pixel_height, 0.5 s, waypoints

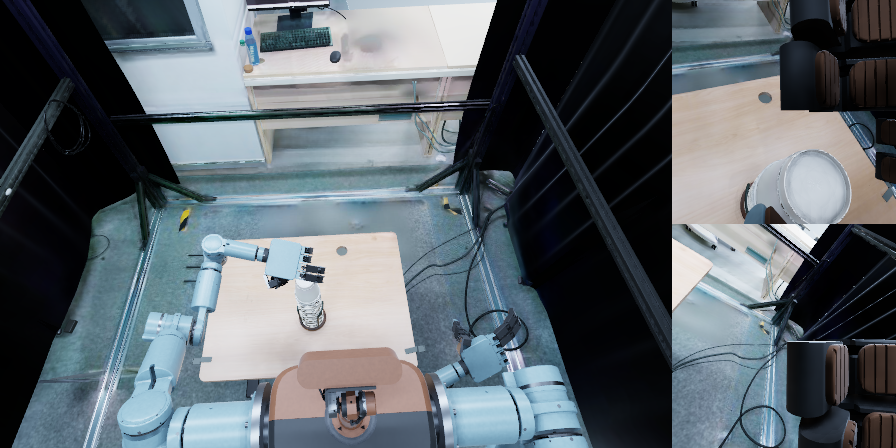R 400 1137 403, -8 63 77, -100 -2 -8, 145, tips -79 -43 124, -125 -204 91, -101 -217 86, -14 -82 62, 5 -92 53. L -139 1064 549, -4 91 41, 99 -3 16, 81, tips -76 66 113, -91 159 115, -67 170 112, -12 82 61, 8 92 53. Camera 1444, -2 82 57, 100 2 0

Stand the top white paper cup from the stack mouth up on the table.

R475325307500500500500t500500500 L302279348499500500502t500501500i500499500m500499500r500500500
